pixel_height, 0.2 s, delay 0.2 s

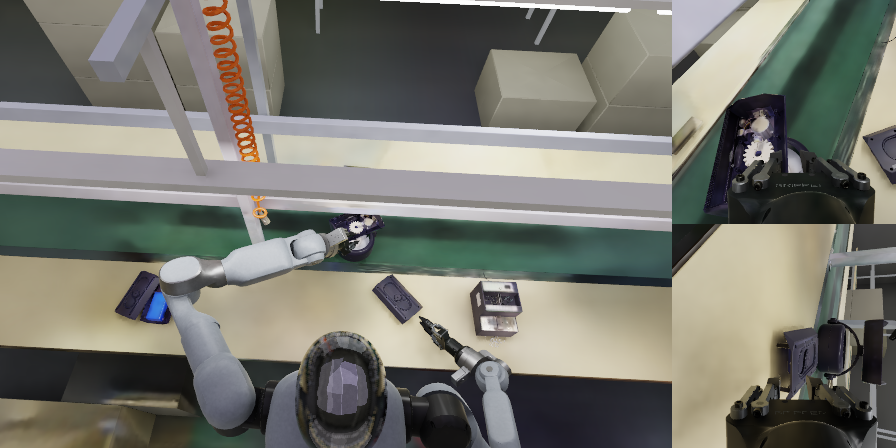R 335 1365 423, -58 37 73, -24 -93 29, 31. L 99 1209 673, 54 68 50, 42 30 -86, 23. Camera 1412, 2 86 52, 100 -2 0

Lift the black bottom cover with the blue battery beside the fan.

R414315034499501500499 L360236188501499501499
